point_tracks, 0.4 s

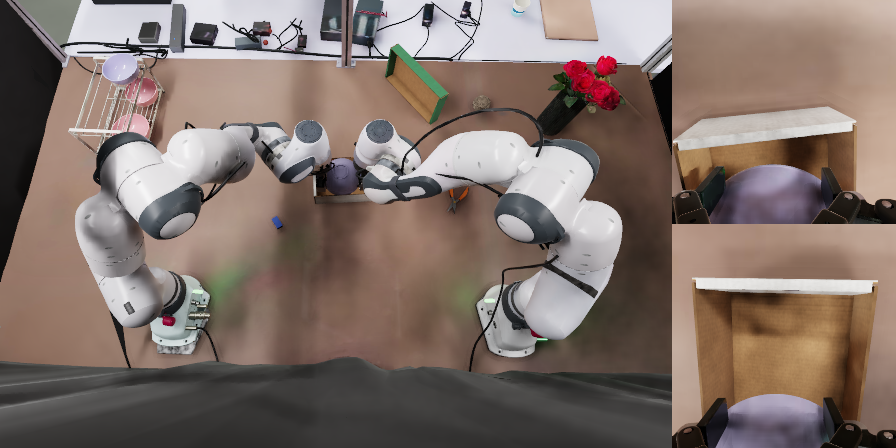R 80 -172 1257, -9 18 98, 11 98 -17, 80. L -41 -166 1267, 8 19 98, 2 -98 19, 80. Camera 1219, -1 -32 -95
0: (364.8, 162.0, 1.140)
1: (357.3, 160.4, 1.266)
2: (360.8, 188.0, 1.249)
10: (320.0, 164.0, 1.150)
11: (324.7, 162.6, 1.277)
12: (323.8, 190.1, 1.257)

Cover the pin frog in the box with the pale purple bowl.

0: (359.8, 160.8, 1.186)
1: (352.3, 166.3, 1.312)
2: (355.6, 188.1, 1.285)
10: (326.2, 161.8, 1.184)
11: (331.8, 166.8, 1.310)
12: (331.1, 188.8, 1.284)
